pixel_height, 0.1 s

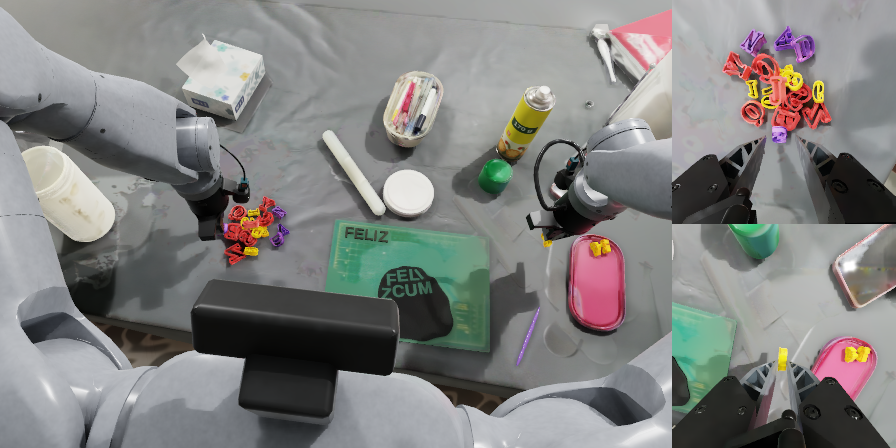R 382 791 346, 0 100 1, 99 0 14, 9. L -224 826 390, 0 100 0, 7 0 -100, 35. Camera 864, 0 90 43, 100 0 0

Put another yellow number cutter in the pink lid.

R581243057499515499497 L218224037500500500501
